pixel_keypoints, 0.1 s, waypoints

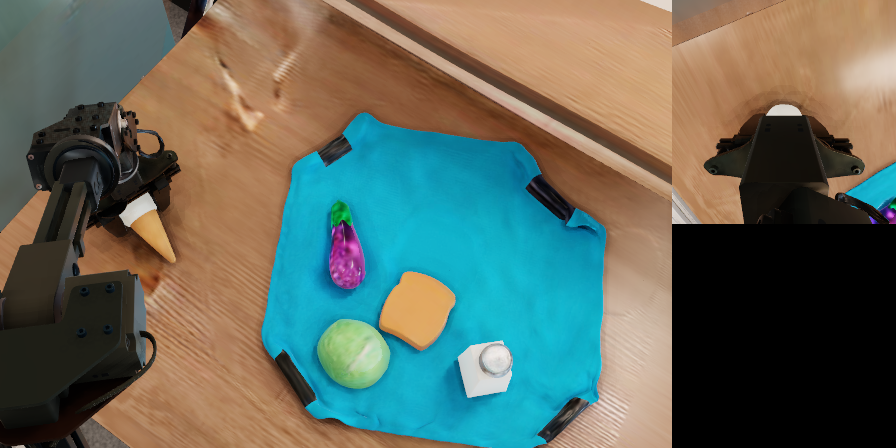R -183 -13 800, -1 38 93, 81 -54 23, 38. Camera 754, 0 -39 -92

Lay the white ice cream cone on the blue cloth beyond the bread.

R270381486280492490321453486
